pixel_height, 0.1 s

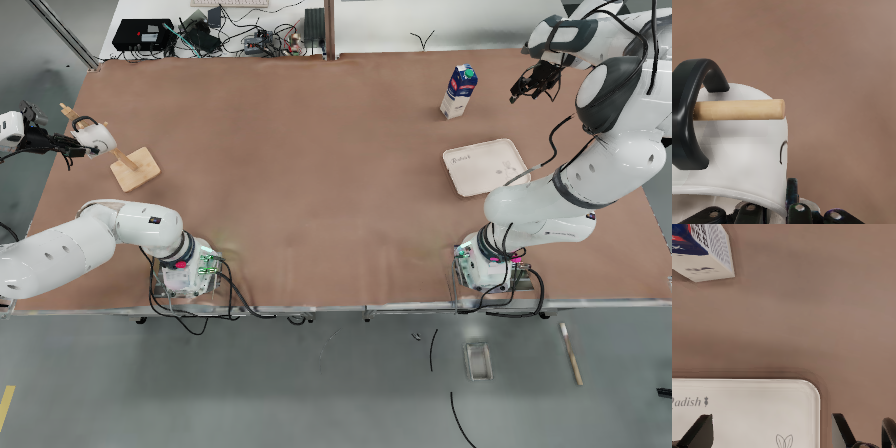R 654 843 804, -4 100 2, 97 3 25, 81. L -801 795 571, 49 81 32, 75 -21 -63, 10. Camera 1061, -2 93 36, 100 2 0

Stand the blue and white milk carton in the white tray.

R510083254497502496504 L090150277500500499490
